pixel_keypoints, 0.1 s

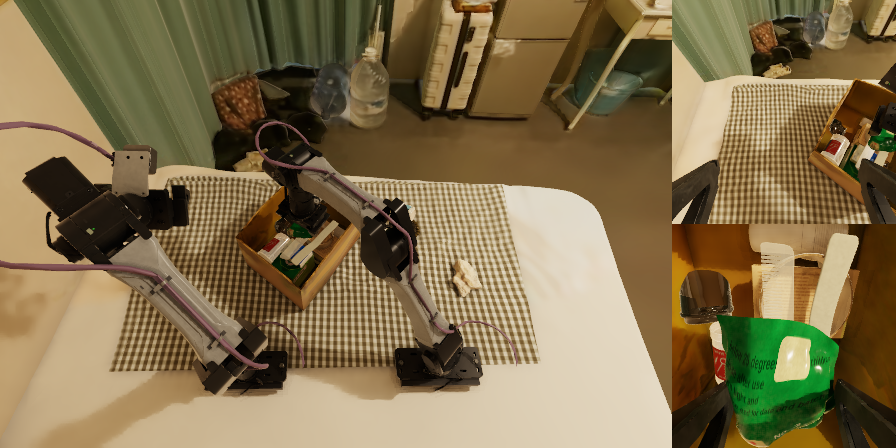R -82 7 924, -2 54 84, 84 46 -28, 65. L -317 -52 638, -3 -34 94, 100 2 4, 90. Camera 935, -2 -56 -83

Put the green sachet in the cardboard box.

R467465513459496512482516512 L289490500355458500293456500
